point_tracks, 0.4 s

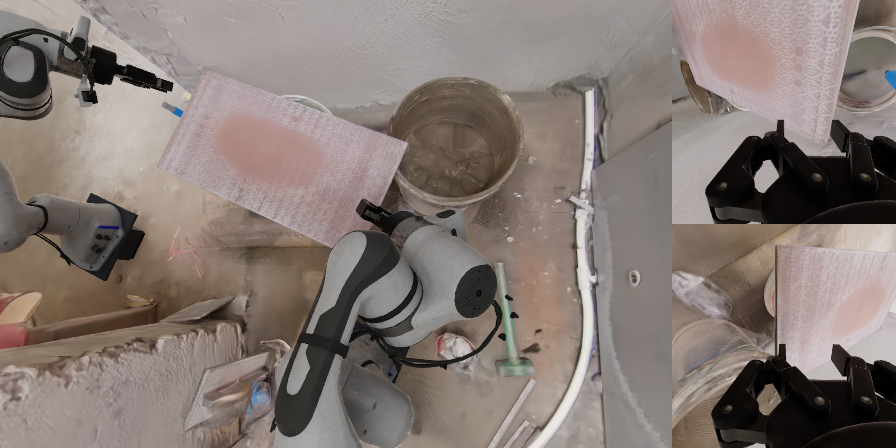R 85 -26 757, -26 -32 91, -84 -39 -38, 63. L -425 -343 908, 79 13 60, -56 -25 79, 63. Camera 1150, -19 -15 -97
0: (401.0, 231.0, 0.647)
1: (392.1, 219.2, 0.772)
2: (360.6, 203.3, 0.741)
10: (111.3, 69.0, 0.837)
11: (163.9, 88.4, 0.941)
12: (170.0, 86.7, 0.876)

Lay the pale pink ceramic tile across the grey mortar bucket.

0: (402.2, 237.2, 0.678)
1: (392.8, 227.8, 0.804)
2: (362.7, 211.9, 0.773)
10: (117.9, 77.9, 0.870)
11: (165.9, 97.8, 0.979)
12: (174.1, 96.8, 0.916)
